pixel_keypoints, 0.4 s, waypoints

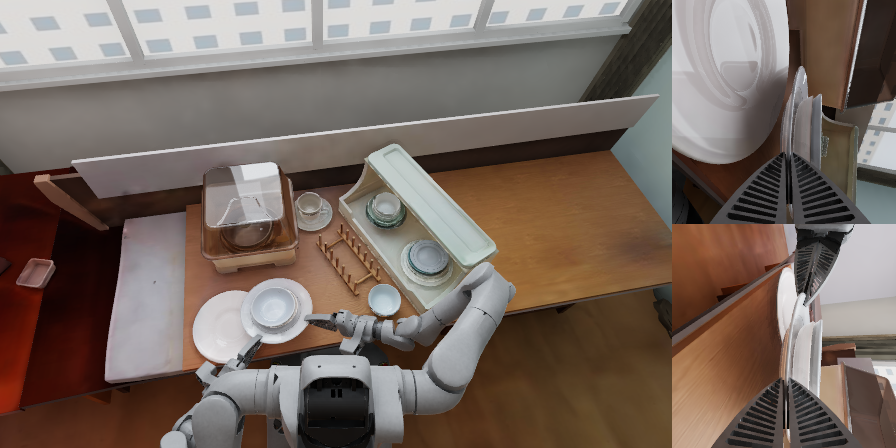R -93 324 1379, -91 -6 40, -27 -66 -70, 3. L -257 381 1336, 41 -55 73, 8 -77 -63, 2. Camera 1414, 3 -55 -84

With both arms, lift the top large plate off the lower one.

R526652510495639511495636516 L422699528445658525445661521
